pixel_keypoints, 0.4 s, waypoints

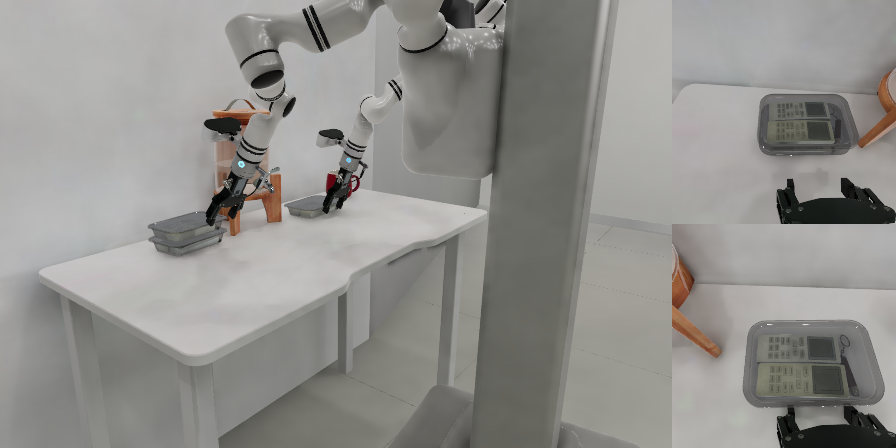R -8 -54 1579, -32 82 49, 58 -24 78, 62. L -267 -19 1214, -44 73 53, 56 -24 79, 62. Camera 425, 0 -96 -28

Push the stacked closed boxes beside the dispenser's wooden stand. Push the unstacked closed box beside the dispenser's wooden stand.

R501426501478477507496468504 L404429500
